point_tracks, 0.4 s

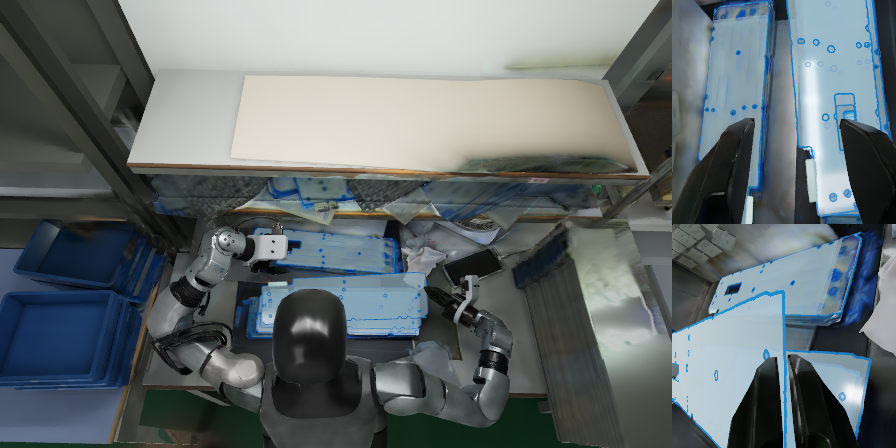R 232 165 1010, -68 -44 59, 61 12 78, 4. L -109 81 896, 67 27 69, -7 95 -30, 43. Camera 1084, 2 -49 -87
0: (470.5, 317.4, 0.939)
1: (426.6, 290.0, 1.000)
2: (430.6, 289.9, 1.019)
10: (242.3, 248.2, 0.813)
11: (285.6, 274.4, 0.886)
12: (288.6, 246.8, 0.905)

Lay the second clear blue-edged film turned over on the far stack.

0: (470.4, 315.9, 0.920)
1: (426.3, 285.7, 0.974)
2: (429.8, 284.6, 0.990)
10: (242.3, 248.1, 0.813)
11: (285.6, 274.7, 0.886)
12: (288.7, 246.7, 0.906)
